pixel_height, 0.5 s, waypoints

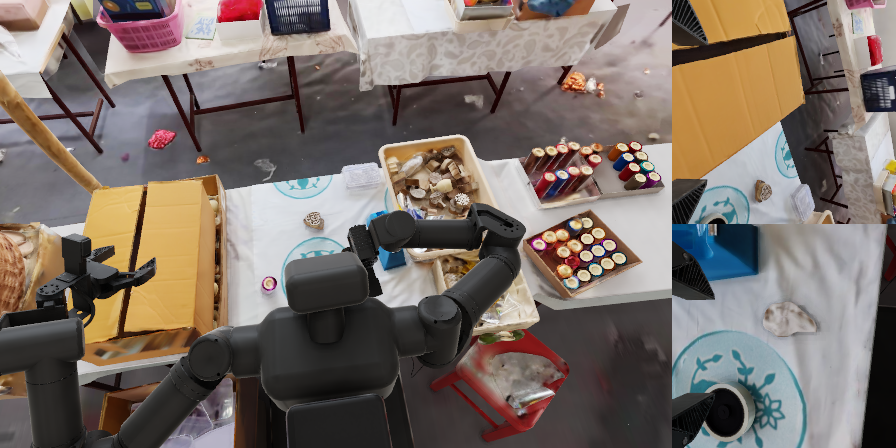R 24 1124 484, -5 98 20, -96 1 -28, 84. L -498 864 415, 22 59 77, 96 2 -28, 108. Camera 1288, -2 87 49, 100 2 0

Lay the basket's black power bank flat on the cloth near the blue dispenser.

R360261193493501499501
